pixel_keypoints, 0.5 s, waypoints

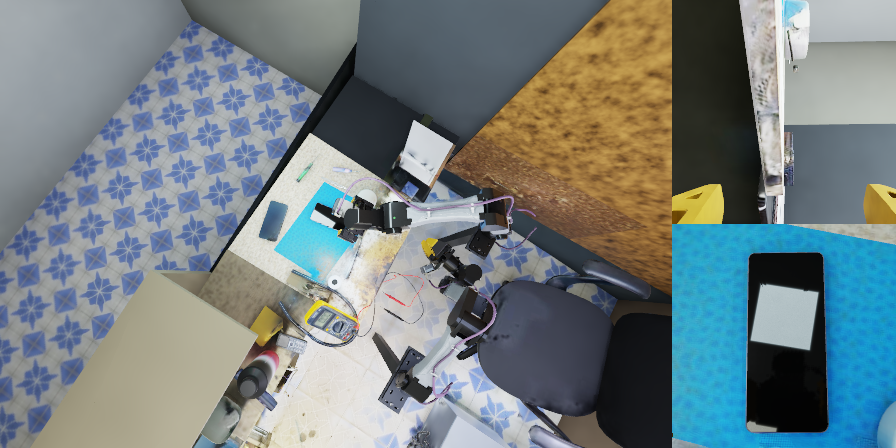R 37 -19 1013, -51 -7 86, 39 -91 16, 92. L 338 69 1116, -74 -66 12, 1 -18 -98, 55. Camera 1120, 0 -17 -99

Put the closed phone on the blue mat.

R535495490506515490520467491 L615560500593526495587529505
